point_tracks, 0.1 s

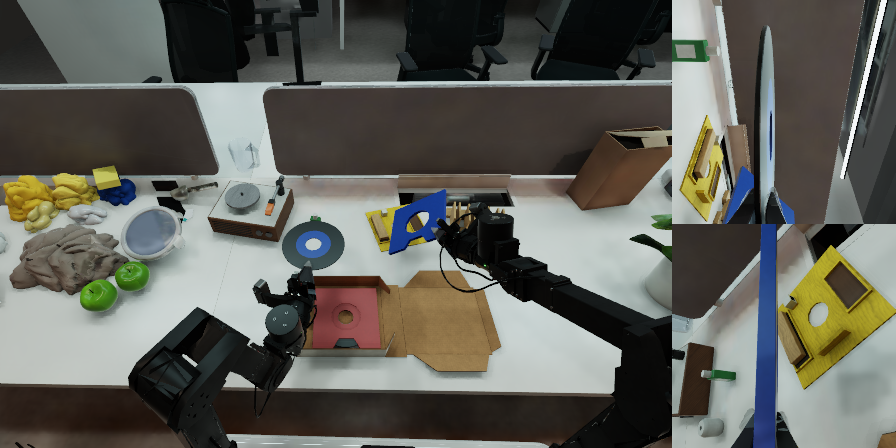R 244 22 833, -36 -28 89, 66 60 45, 8. L -64 101 797, 14 -74 66, -2 -67 -74, 3. Camera 819, -2 -66 -75
0: (473.7, 250.4, 0.726)
1: (434.9, 229.8, 0.827)
2: (441.1, 236.6, 0.839)
10: (296.9, 315.9, 0.718)
11: (307.7, 265.3, 0.789)
12: (308.5, 271.0, 0.806)

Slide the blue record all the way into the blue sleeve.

0: (465.3, 250.3, 0.736)
1: (427.0, 228.3, 0.833)
2: (430.7, 233.4, 0.843)
10: (305.2, 323.8, 0.704)
11: (316.1, 271.7, 0.775)
12: (316.6, 276.7, 0.790)
